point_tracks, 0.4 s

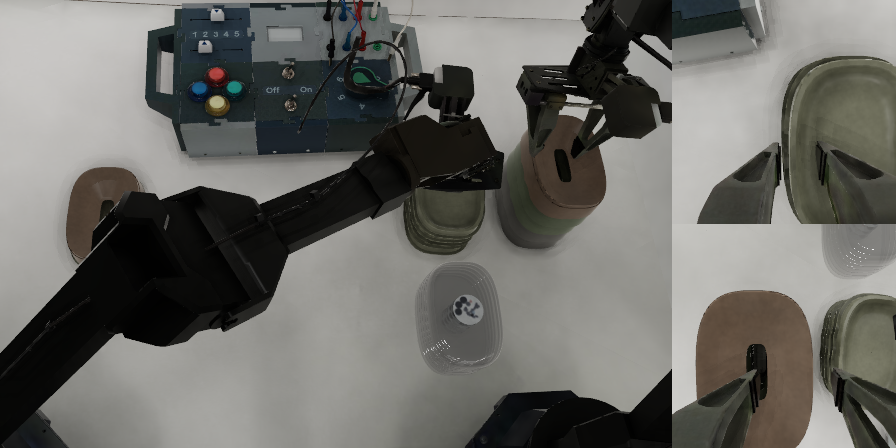R 272 -95 723, -15 70 70, -98 -3 -18, 48. L 117 -62 780, -7 7 100, 99 10 6, 22. Camera 767, 8 -39 -92
0: (601.6, 60.5, 0.639)
1: (581.1, 149.0, 0.729)
2: (530.9, 145.8, 0.717)
10: (446.8, 162.0, 0.661)
11: (439.3, 179.1, 0.782)
12: (408.4, 175.9, 0.779)

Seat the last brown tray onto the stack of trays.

0: (603.3, 57.4, 0.634)
1: (582.3, 146.2, 0.724)
2: (532.2, 143.2, 0.713)
10: (446.5, 162.4, 0.662)
11: (439.9, 179.6, 0.782)
12: (407.5, 176.2, 0.780)
